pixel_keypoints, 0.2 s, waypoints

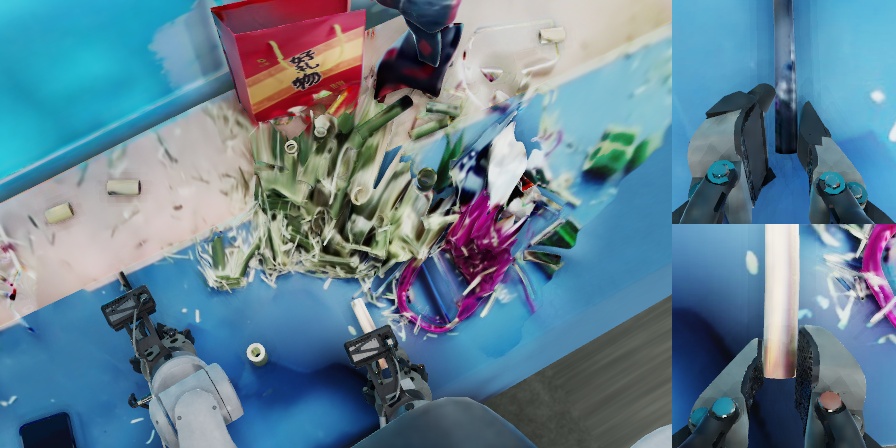R 71 203 1187, -23 -41 88, 92 -39 6, 17. L -277 168 1218, -42 -26 87, 85 -46 27, 12. Camera 1246, 0 -30 -96

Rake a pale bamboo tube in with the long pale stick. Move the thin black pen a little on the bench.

R591738466558665468570658467 L323686485311628483300638486
